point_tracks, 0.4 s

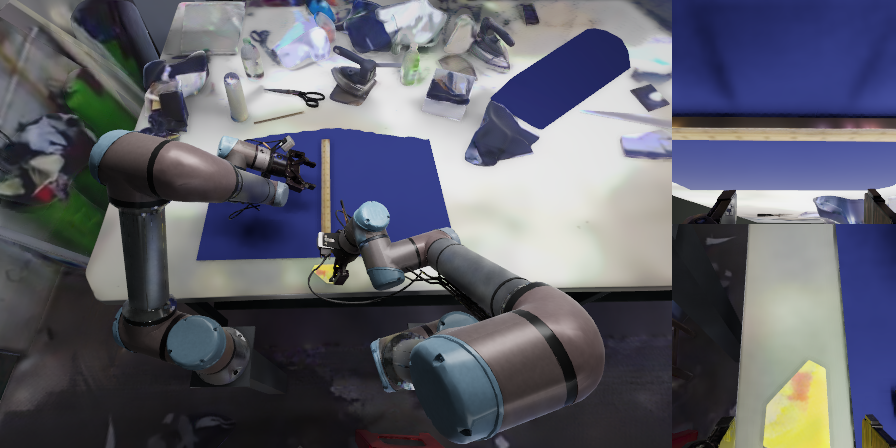R -11 126 1055, -31 47 83, -2 -87 49, 87. L -71 -162 1202, 88 22 43, -2 -87 48, 87. Camera 1057, -2 -48 -88
0: (345.7, 249.6, 0.956)
1: (332.6, 283.1, 1.029)
2: (332.0, 249.8, 1.081)
10: (282.1, 166.1, 1.150)
11: (315.4, 163.9, 1.228)
12: (315.1, 189.4, 1.176)

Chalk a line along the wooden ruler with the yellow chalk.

0: (345.6, 248.2, 0.949)
1: (332.4, 282.0, 1.023)
2: (331.9, 248.4, 1.075)
10: (282.1, 166.1, 1.150)
11: (315.5, 163.9, 1.228)
12: (315.0, 189.4, 1.176)
